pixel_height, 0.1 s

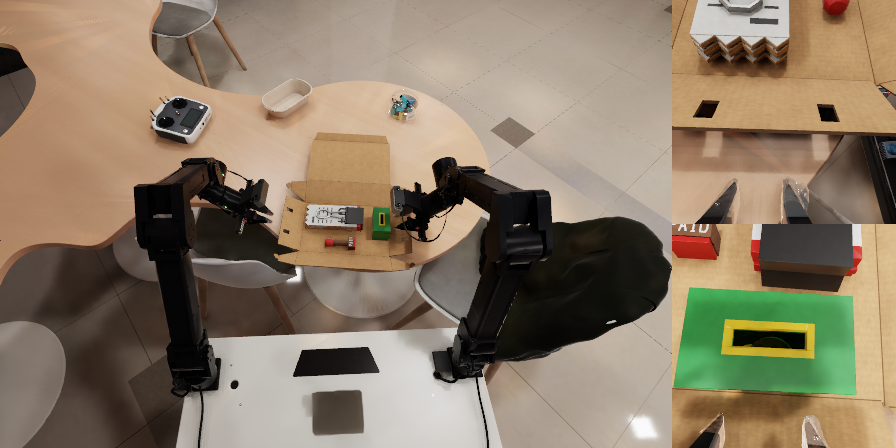R 181 827 522, -61 79 4, 6 0 100, 37. L -187 839 543, 76 64 -5, -7 0 -100, 21. Camera 875, 0 85 53, 100 -1 0

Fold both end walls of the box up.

R395225028499500499499 L268217036500500500499
